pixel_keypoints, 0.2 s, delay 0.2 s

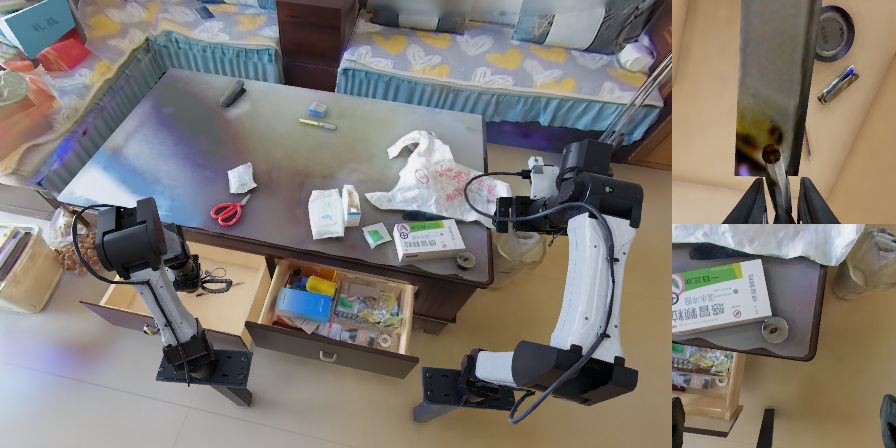R 377 -7 730, 2 11 99, 100 5 -2, 98. L -433 172 1074, -15 43 89, -14 -90 41, 18. Camera 1217, 3 -57 -82

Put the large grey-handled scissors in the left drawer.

R717482500 L366593607372604593372612600
